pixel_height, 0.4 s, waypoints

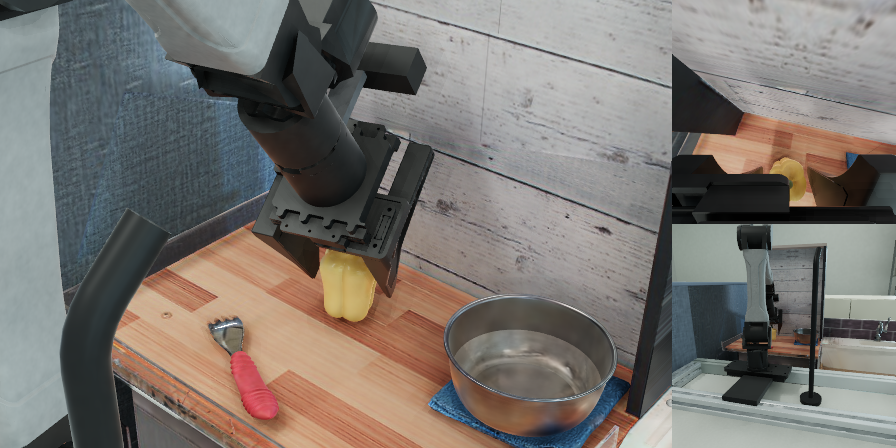R 10 452 674, 34 81 48, 87 -7 -49, 68. Camera 487, 0 51 86, 100 0 0

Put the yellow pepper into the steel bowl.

R349276034500500500465
